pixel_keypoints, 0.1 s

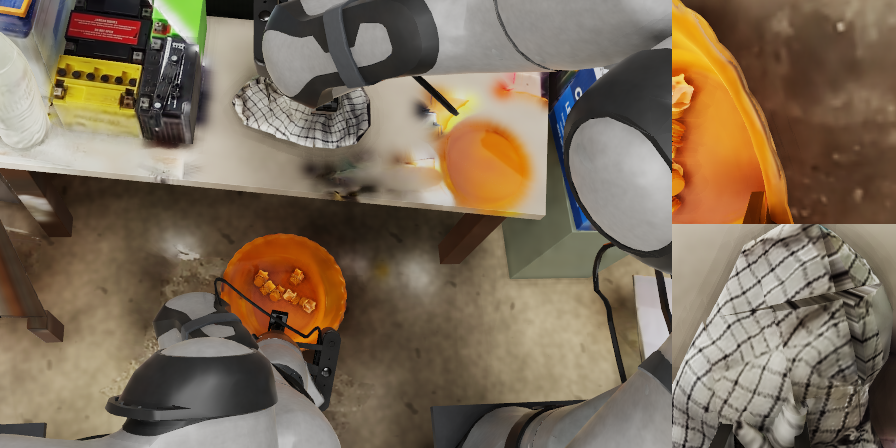R -24 -176 956, -13 35 93, -3 -94 34, 32. L -108 201 1176, -10 0 100, -19 98 -2, 5. Camera 1234, 14 -35 -93

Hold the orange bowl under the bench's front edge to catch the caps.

R492236500482321505482302494 L436697505436687505437670505
